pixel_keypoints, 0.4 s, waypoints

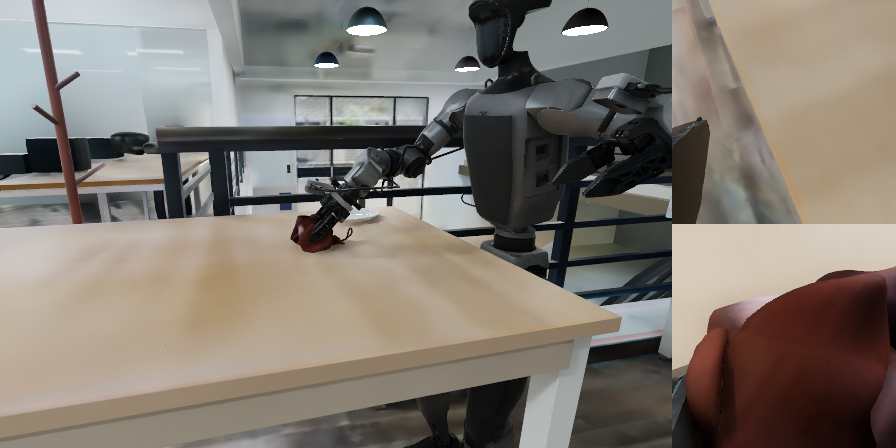R -54 21 813, -68 73 8, -15 -24 96, 71. L 286 -47 440, -82 51 27, 15 -25 95, 80. Camera 252, 0 -97 -25

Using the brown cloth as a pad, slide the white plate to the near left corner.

R513448500478515504475500496 L844354499720433499761452499
